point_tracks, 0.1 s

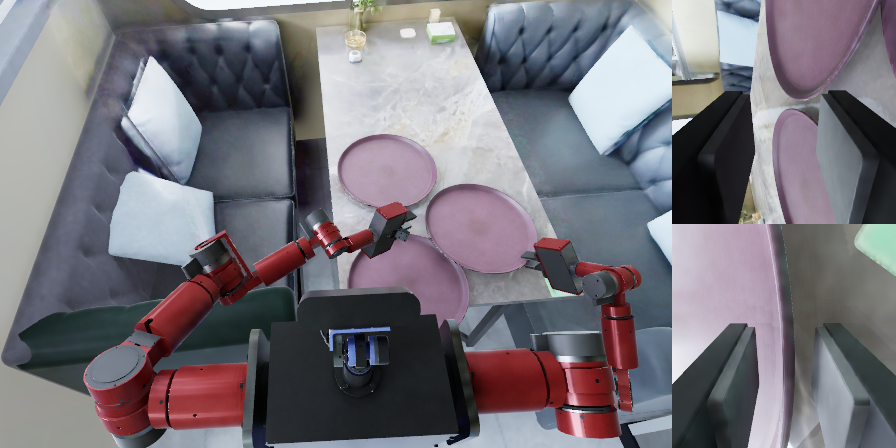R 575 107 1167, -35 -7 93, 48 84 24, 22. L 207 -10 1135, 75 -27 61, -25 74 63, 26. Camera 1366, -2 -56 -83
0: (565.9, 266.7, 1.055)
1: (527.1, 254.0, 1.162)
2: (532.2, 265.6, 1.172)
10: (379.7, 232.0, 1.062)
11: (404.9, 226.2, 1.149)
12: (410.7, 214.3, 1.120)

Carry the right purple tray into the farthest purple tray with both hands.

0: (565.3, 266.6, 1.056)
1: (527.8, 257.1, 1.165)
2: (530.3, 262.6, 1.170)
10: (380.6, 233.7, 1.057)
11: (405.5, 228.7, 1.146)
12: (411.7, 216.8, 1.117)
